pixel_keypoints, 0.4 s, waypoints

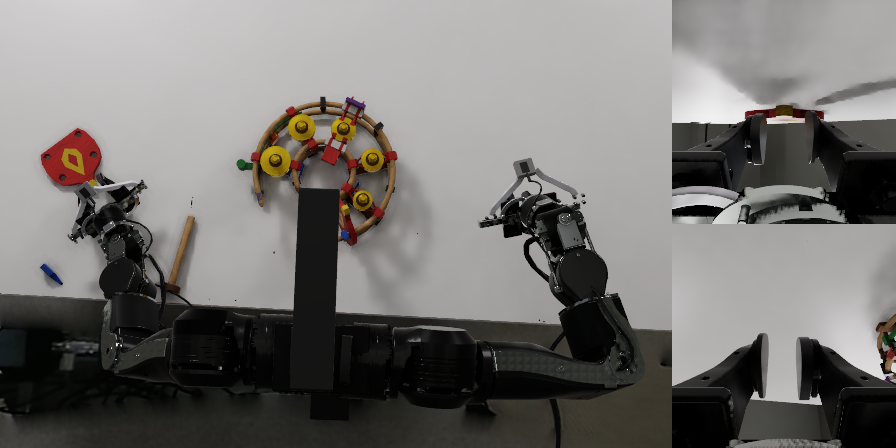R 309 -40 1434, -8 -32 94, -98 19 -2, 23. L -457 -71 1570, -53 -60 60, -79 61 -9, 37. Camera 1560, 0 -15 -99

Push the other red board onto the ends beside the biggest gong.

R700498500691462500665468500 L282502504245460503273431503
